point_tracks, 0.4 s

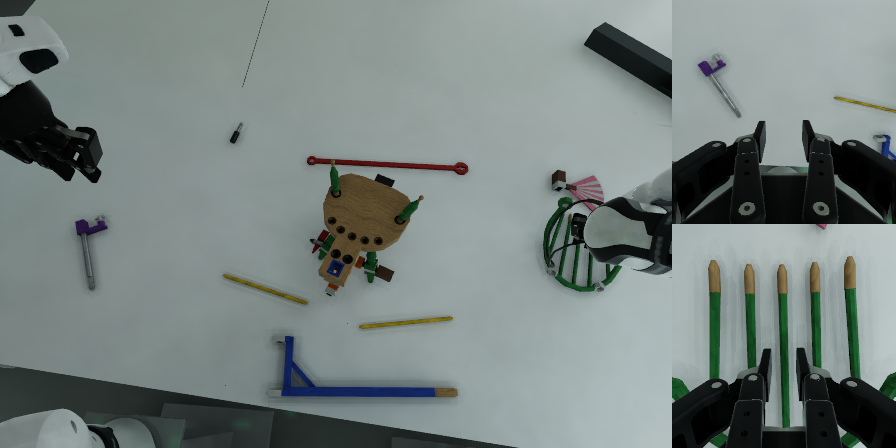R 547 38 804, 6 31 95, 91 37 -17, 22. L -375 -75 531, -1 45 89, 100 9 -3, 38. Camera 756, 1 -45 -89
0: (620.7, 224.4, 0.690)
1: (573.7, 237.6, 0.808)
2: (593.4, 244.8, 0.800)
10: (15.9, 113.6, 0.424)
11: (98.8, 174.5, 0.530)
12: (60.4, 171.2, 0.532)

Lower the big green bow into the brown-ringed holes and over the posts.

0: (617.5, 225.3, 0.701)
1: (571.4, 237.9, 0.819)
2: (591.2, 244.9, 0.811)
10: (15.8, 113.7, 0.424)
11: (98.6, 174.5, 0.530)
12: (60.4, 171.2, 0.532)
